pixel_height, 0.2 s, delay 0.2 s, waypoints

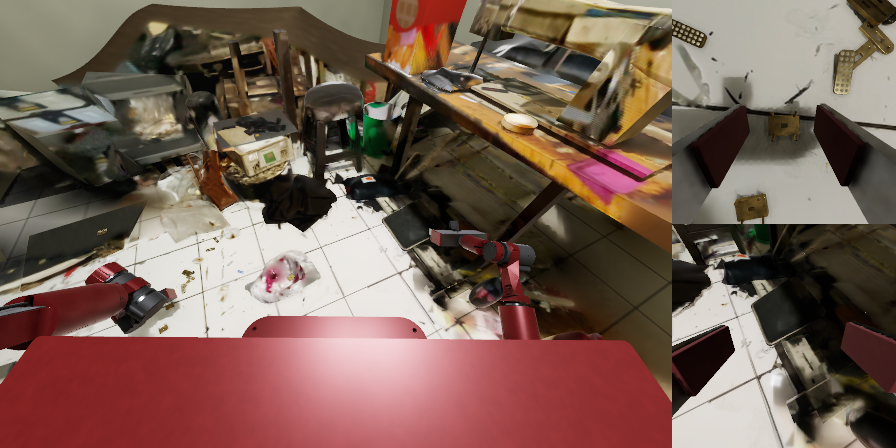R 430 729 528, 1 69 73, 100 -1 -1, 92. L -748 1006 341, -20 92 34, 85 0 52, 52. Base. Camera 1050, 0 79 61, 100 -1 0

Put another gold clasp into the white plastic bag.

R444232321501500500500 L168304027500500500501 B500500500
